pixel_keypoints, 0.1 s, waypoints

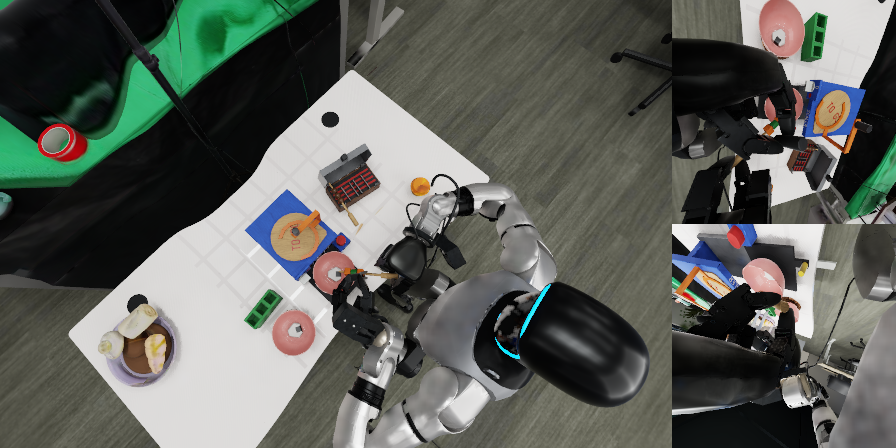R 136 126 771, -31 41 86, -21 85 -48, 11, tips -8 78 126, 2 99 123, -44 51 62. L 44 123 724, 13 -93 35, 88 -6 -48, 14, tips -14 -77 124, -12 -99 123, -52 -48 59. Camera 950, 0 -24 -97

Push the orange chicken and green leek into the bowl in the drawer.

R582555500557573497555583504t500500500i500500500 L517662528527582531520581522i500500500
